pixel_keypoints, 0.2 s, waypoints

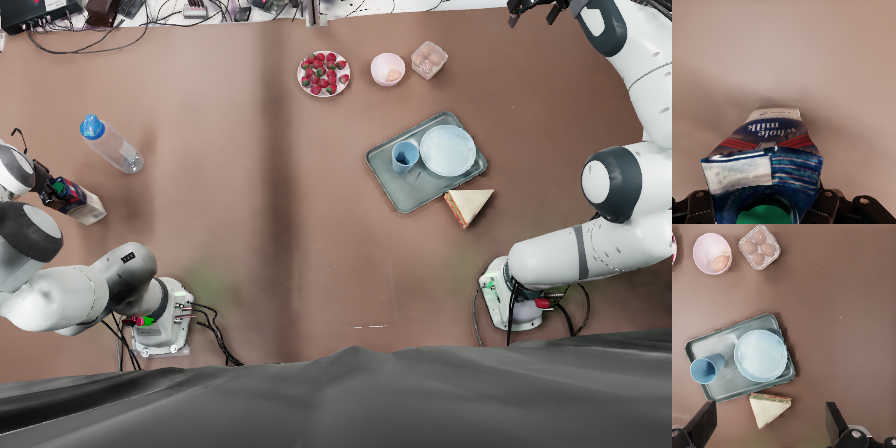R 445 -462 972, -4 33 94, 99 -14 9, 88. L -788 -87 1213, 0 27 96, -52 -82 23, 64. Camera 1304, -1 -26 -97

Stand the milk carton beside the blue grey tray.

L197431493
